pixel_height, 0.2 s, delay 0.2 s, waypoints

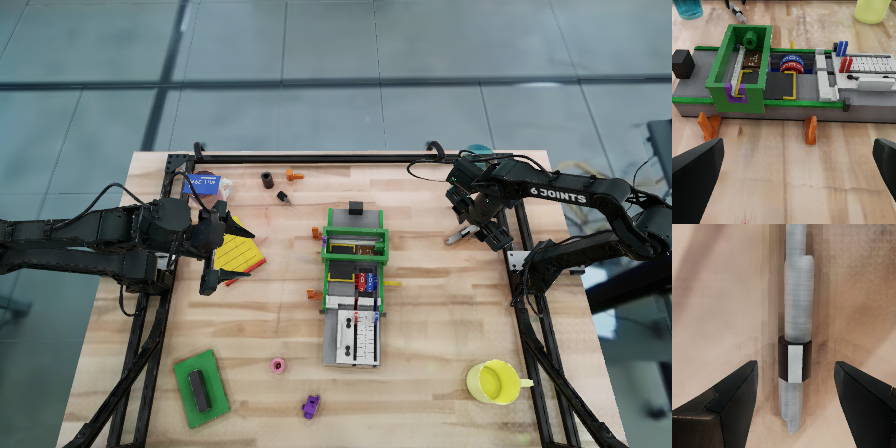R 333 898 400, 0 100 0, 54 0 -84, 41. L -188 741 271, 84 54 1, 1 0 -100, 80. Camera 937, -1 91 42, 100 1 0

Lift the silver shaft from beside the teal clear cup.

R467230030500499500499 L247255196500500500501
